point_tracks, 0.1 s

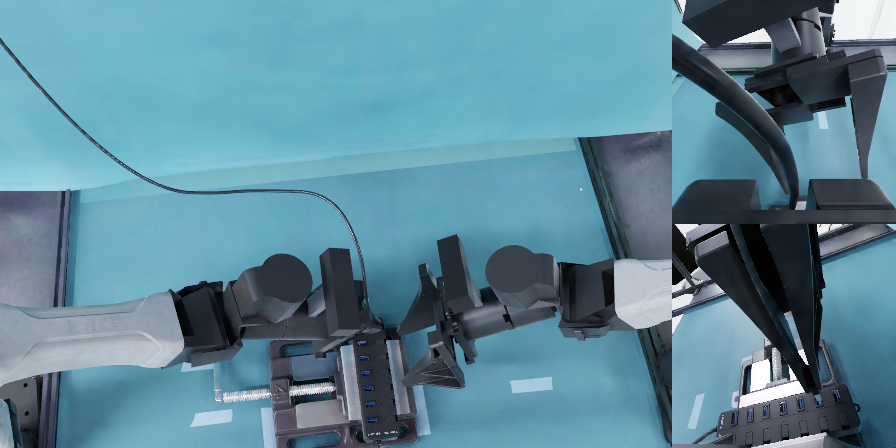R 94 171 868, -90 32 31, -1 -71 70, 74. L 46 132 865, 90 7 44, 12 91 -39, 6. Camera 963, 0 -42 -91
0: (498.5, 330.3, 0.831)
1: (412.1, 387.2, 0.835)
2: (405.6, 325.7, 0.901)
10: (285.2, 325.6, 0.812)
11: (372.9, 335.5, 0.859)
12: (370.1, 316.1, 0.870)

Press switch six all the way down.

0: (498.9, 331.1, 0.833)
1: (413.1, 388.4, 0.837)
2: (406.5, 327.2, 0.903)
10: (286.1, 330.2, 0.829)
11: (369.4, 339.5, 0.883)
12: (367.3, 324.8, 0.891)
